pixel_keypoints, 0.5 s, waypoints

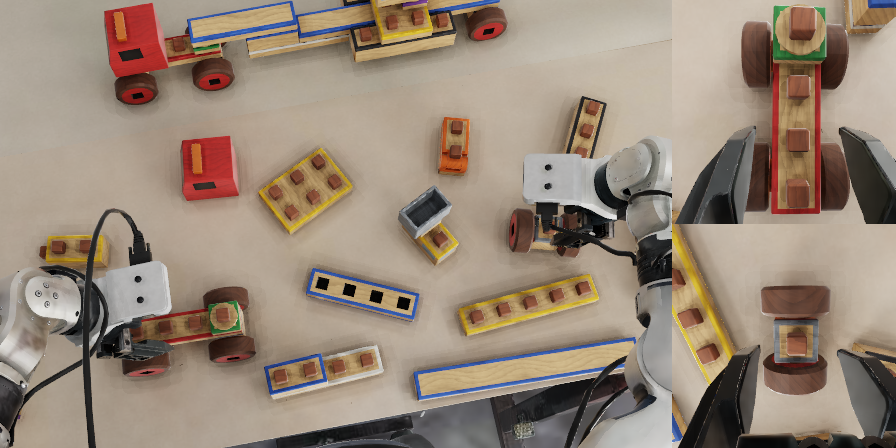R 248 -5 903, -26 29 92, 8 -94 33, 46. L -183 105 861, 53 20 82, 17 93 -33, 47. Camera 929, 0 -32 -95

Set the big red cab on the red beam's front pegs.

R784439500721539499721449501 L232623485327687487321600485
